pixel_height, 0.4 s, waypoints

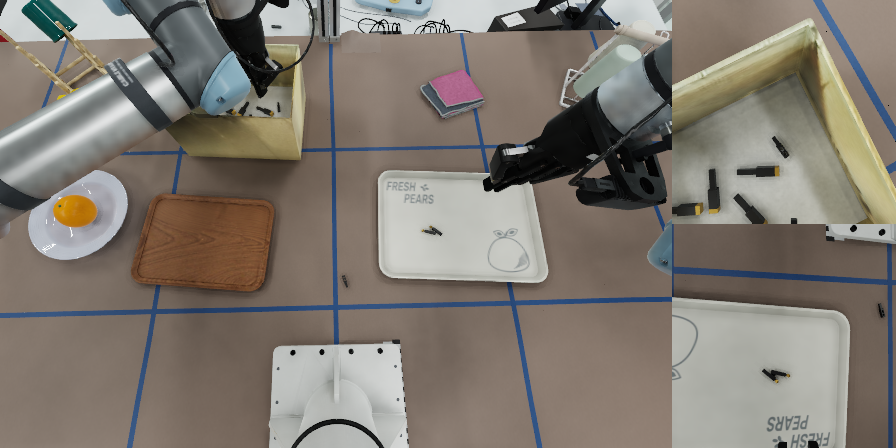R 261 418 200, -26 97 -1, -97 -26 -1, 17. L -162 490 459, 0 100 0, 87 0 -49, 5. Camera 648, 0 95 30, 100 0 0

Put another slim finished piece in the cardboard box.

R495184230500500500501 L261089157500500500515
